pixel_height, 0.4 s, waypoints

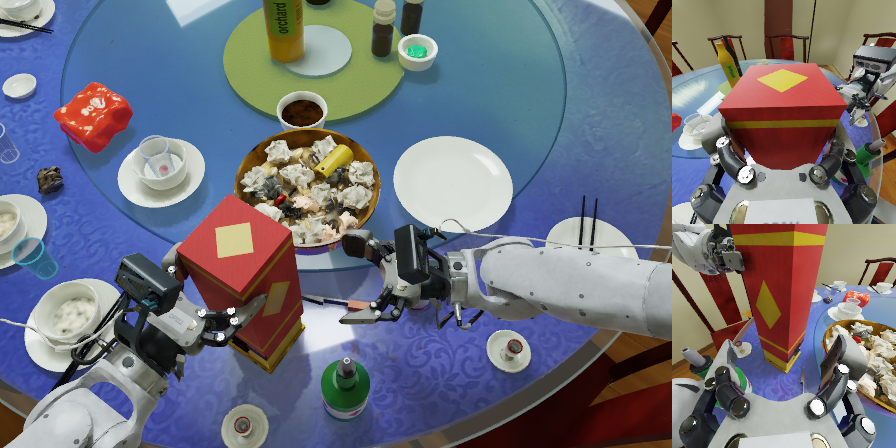R 2 675 321, -100 0 0, 0 0 100, 115. L -135 606 304, 56 -1 83, 83 0 -56, 117. Camera 900, 0 85 52, 100 0 0

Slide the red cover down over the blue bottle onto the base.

R338280224500500500501 L233277268500500500460
